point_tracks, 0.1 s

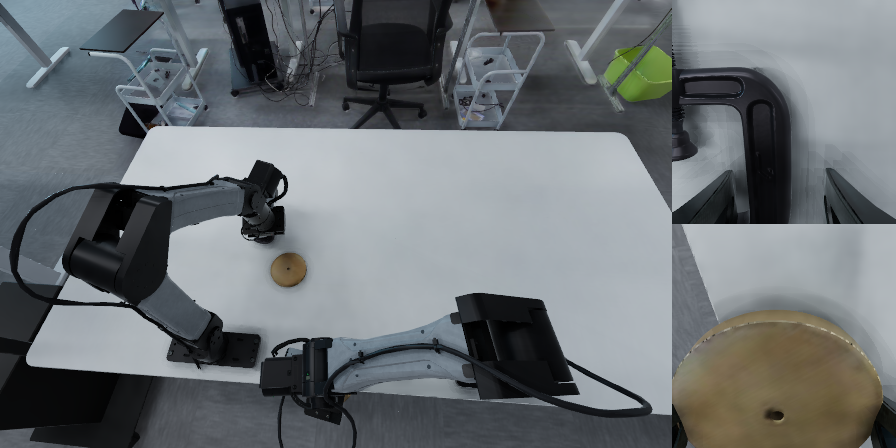R -5 326 630, 6 51 86, 26 -84 48, 90. L -174 15 819, 3 29 96, 100 -9 -1, 44. Camera 723, -4 -51 -86
0: (329.2, 376.0, 0.527)
1: (326.5, 410.6, 0.603)
2: (340.2, 353.0, 0.656)
10: (259.5, 215.7, 0.704)
11: (283.6, 228.6, 0.819)
12: (259.9, 230.7, 0.819)

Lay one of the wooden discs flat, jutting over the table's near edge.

0: (329.2, 375.9, 0.527)
1: (327.6, 406.4, 0.607)
2: (339.4, 356.6, 0.653)
10: (259.4, 216.5, 0.706)
11: (282.6, 229.3, 0.822)
12: (259.2, 231.6, 0.821)
